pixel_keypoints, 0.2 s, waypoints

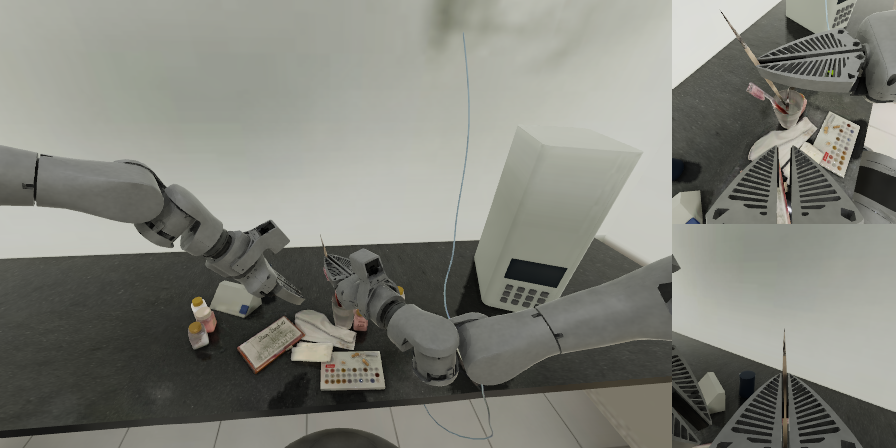R -16 92 686, -49 -28 82, 85 -35 39, 4. L -93 174 650, 48 56 67, 53 43 -74, 15. Base. Camera 650, 1 -86 -50

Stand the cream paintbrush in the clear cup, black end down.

R523617551494583545500579541 L429576500466617497458600505 B499500499
